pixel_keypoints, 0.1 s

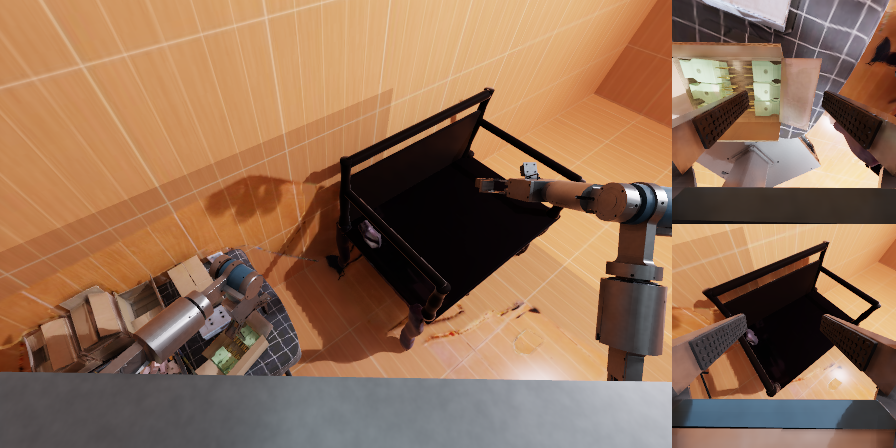R 407 -105 814, 0 -21 98, 100 1 0, 93. L -250 314 986, 1 61 79, 60 -63 49, 91. Base. Camera 1049, 0 -61 -79

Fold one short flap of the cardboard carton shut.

R685445500637438500681439500 L411632507433632508405677503 B500500500
